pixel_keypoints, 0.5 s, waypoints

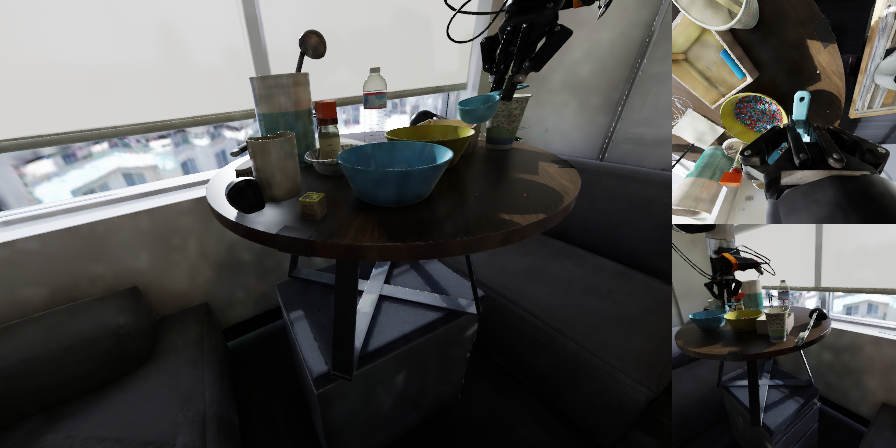R 283 -223 449, -15 91 40, 42 42 -80, 22. Camera 171, -7 -88 -47

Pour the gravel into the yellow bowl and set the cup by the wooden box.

R603189595607295622616293670
